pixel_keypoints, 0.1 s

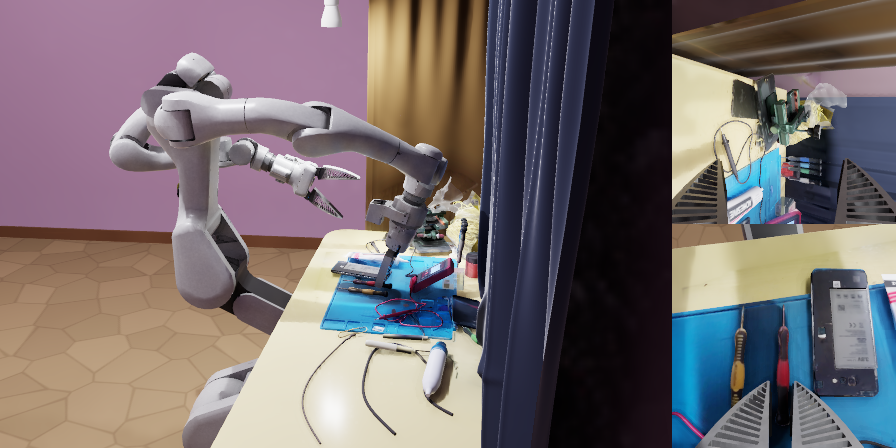R 117 146 1873, -29 85 43, 33 -33 88, 21. L 36 -79 2124, 92 40 1, 38 -85 -36, 119. Camera 802, 0 -94 -34

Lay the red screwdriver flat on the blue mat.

R561520497544585495549574498
